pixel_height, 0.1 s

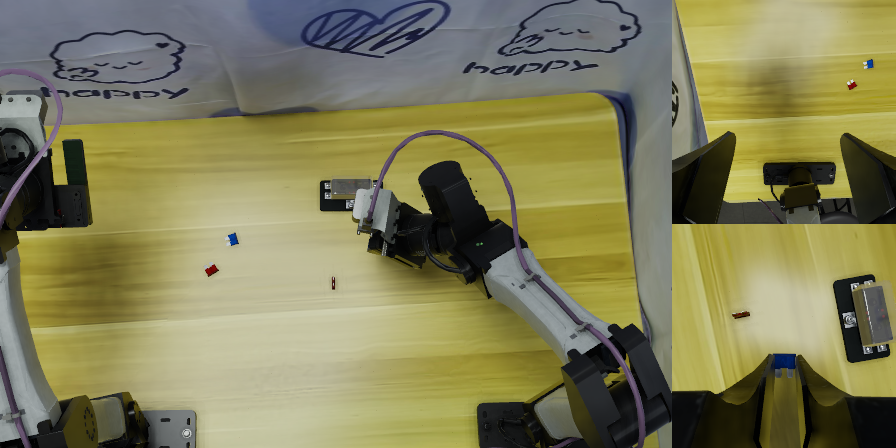R 57 1247 288, -78 61 13, 17 1 98, 16. L -356 1035 291, 1 88 47, 100 -2 2, 87. Camera 1338, 0 97 25, 100 0 0

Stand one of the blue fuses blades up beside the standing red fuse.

R359256075496494473484 L049202303
